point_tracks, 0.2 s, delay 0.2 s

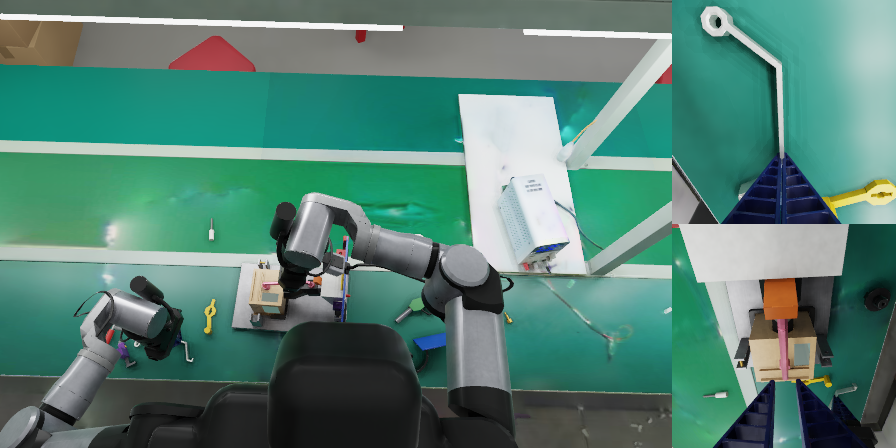R -113 120 1072, -18 40 90, -7 91 -41, 20. L -399 295 1193, -1 41 91, 25 -88 40, 3. Camera 1227, 1 -41 -91
0: (291.4, 259.5, 0.964)
1: (287.2, 268.6, 1.080)
2: (285.1, 285.3, 1.064)
10: (162.9, 330.9, 1.083)
11: (180.0, 336.1, 1.197)
12: (176.5, 345.1, 1.188)

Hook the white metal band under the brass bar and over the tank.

0: (304.6, 257.4, 0.959)
1: (295.6, 261.8, 1.078)
2: (289.8, 286.4, 1.052)
10: (160.3, 327.5, 1.059)
11: (178.4, 333.8, 1.172)
12: (175.4, 341.7, 1.164)
